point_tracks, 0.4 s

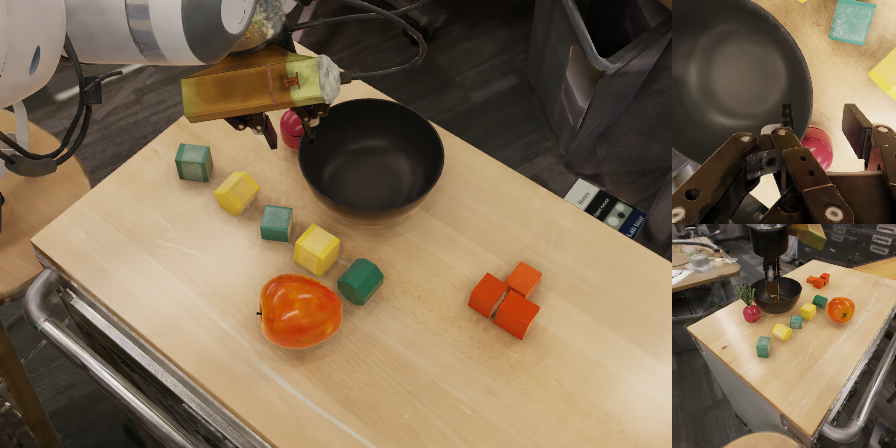R -50 -102 905, 22 55 81, -98 14 17, 40. Camera 793, 0 -56 -83
0: (259.7, 57.5, 0.808)
1: (317.3, 129.2, 0.900)
2: (265.6, 137.9, 0.910)

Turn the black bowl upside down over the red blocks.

0: (271.9, 84.0, 0.843)
1: (325.9, 150.4, 0.935)
2: (276.2, 158.7, 0.945)
